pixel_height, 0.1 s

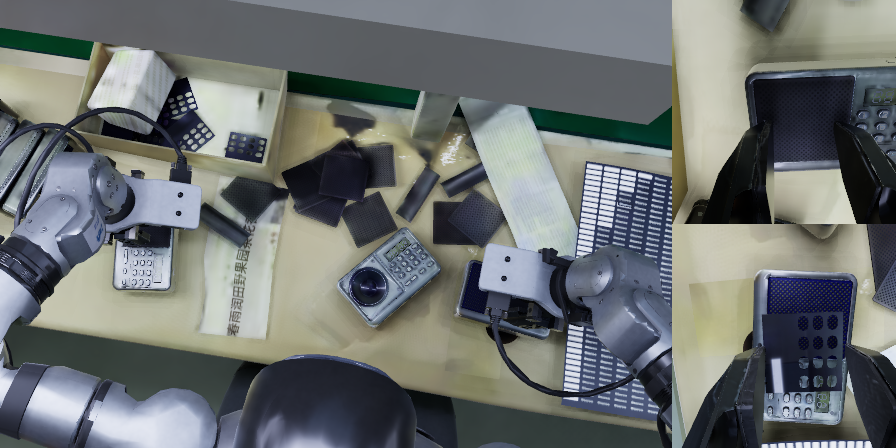R 196 870 79, -35 94 2, 22 6 97, 43. L -223 893 166, 11 99 -2, -5 -2 -100, 34. Camera 935, 0 98 18, 100 0 0

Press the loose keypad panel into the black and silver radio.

R521296066500502499490 L144221048500499499501
